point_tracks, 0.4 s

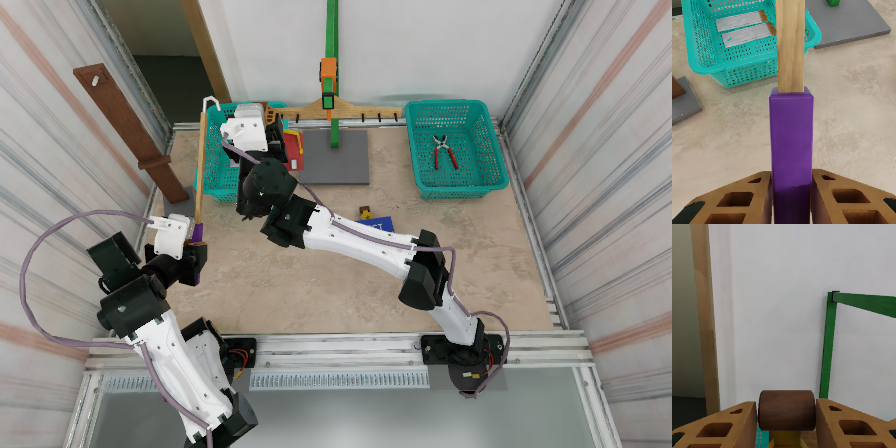R -140 -203 670, -1 -95 31, 100 -3 -5, 27. L -290 45 761, 21 -39 90, 97 22 -13, 16. Camera 950, -1 -49 -87
0: (255.9, 172.5, 0.632)
1: (246.8, 113.5, 0.671)
2: (272.3, 112.3, 0.669)
10: (158.7, 275.6, 0.653)
11: (203.9, 247.9, 0.758)
12: (188.1, 244.0, 0.763)

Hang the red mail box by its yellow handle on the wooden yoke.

0: (256.8, 165.0, 0.640)
1: (251.6, 106.7, 0.678)
2: (269.0, 106.0, 0.677)
10: (158.8, 275.6, 0.653)
11: (200.4, 247.0, 0.760)
12: (191.6, 244.8, 0.762)
